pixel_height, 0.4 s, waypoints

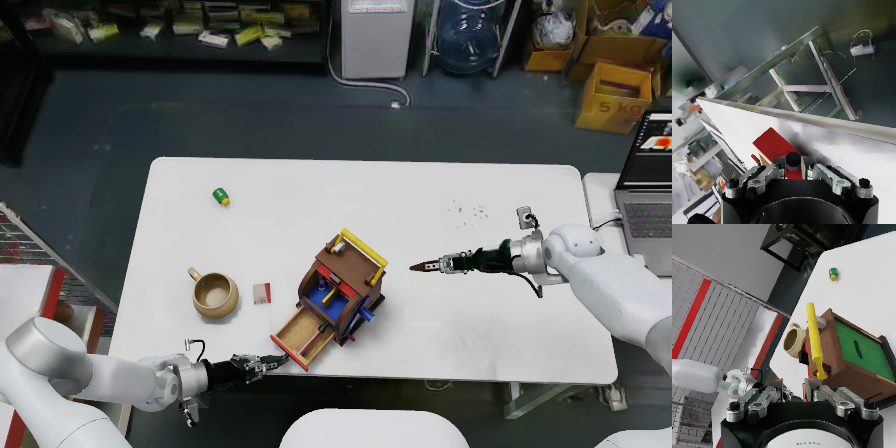R 142 1053 447, -92 40 6, 38 82 43, 24. L -147 1303 325, 85 43 30, -53 70 48, 17. Camera 1338, -2 89 46, 100 2 0

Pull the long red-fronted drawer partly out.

R416268285500500500501 L283360035499500500511
